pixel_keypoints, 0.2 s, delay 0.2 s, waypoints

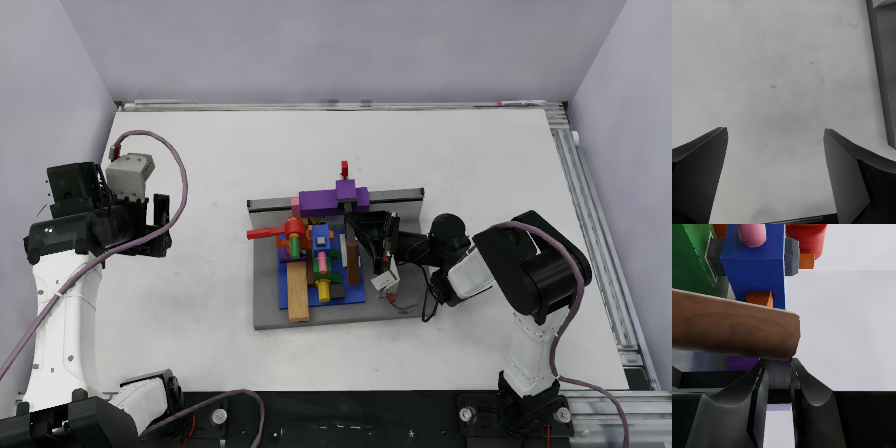R 30 -2 955, -99 -14 9, 0 -52 -85, 16. L -331 22 868, 10 -15 98, 99 13 -8, 74. Camera 954, 0 -52 -86

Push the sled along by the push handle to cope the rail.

R566514496502510484503502498 L274538500336524500287513500
